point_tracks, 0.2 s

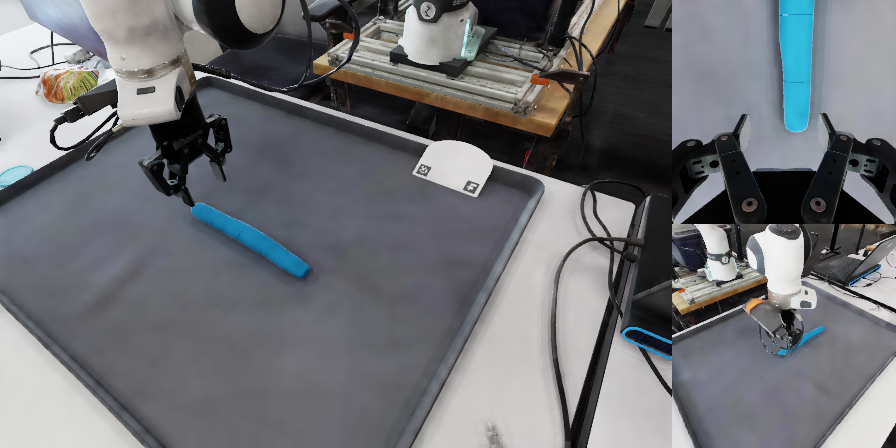R -207 -56 651, 8 68 73, -59 62 -52, 64. Camera 474, -6 -69 -72
0: (177.6, 123.4, 0.564)
1: (224.1, 174.0, 0.672)
2: (183.8, 204.5, 0.629)

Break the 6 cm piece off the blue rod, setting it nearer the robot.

0: (171.0, 125.4, 0.559)
1: (217.7, 176.6, 0.668)
2: (177.5, 207.3, 0.623)
